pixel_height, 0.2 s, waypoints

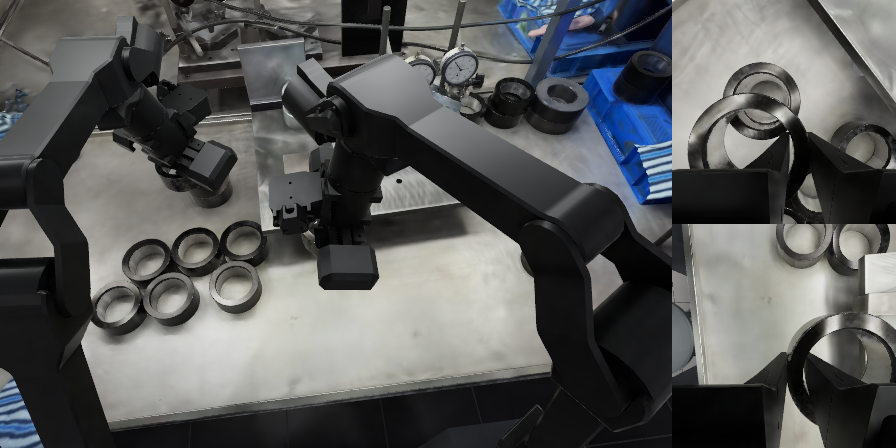R -14 481 274, -22 97 -5, -10 3 99, 10. L -226 518 433, 15 96 22, 87 -2 -50, 10. Camera 632, -1 84 54, 100 1 0

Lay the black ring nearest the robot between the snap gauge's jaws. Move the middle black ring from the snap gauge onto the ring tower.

R329246152500500501490 L200168112500499500490
